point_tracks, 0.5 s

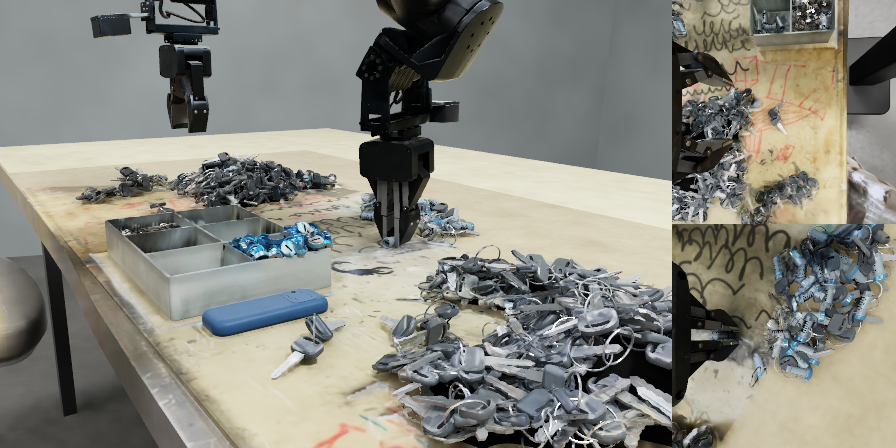R 79 10 794, 3 96 29, 78 16 -60, 12. L -229 -152 943, 0 97 24, -55 -20 81, 69. Camera 226, 1 -97 -25
0: (395.9, 140.6, 0.759)
1: (386.0, 229.9, 0.803)
2: (406.7, 233.9, 0.784)
10: (184.1, 46.4, 0.914)
11: (179.2, 124.6, 0.979)
12: (199.2, 128.8, 0.907)

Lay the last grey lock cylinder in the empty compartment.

0: (391.1, 113.1, 0.750)
1: (384.1, 205.7, 0.790)
2: (396.8, 208.0, 0.778)
10: (184.1, 46.5, 0.914)
11: (179.0, 124.7, 0.979)
12: (199.3, 128.9, 0.906)
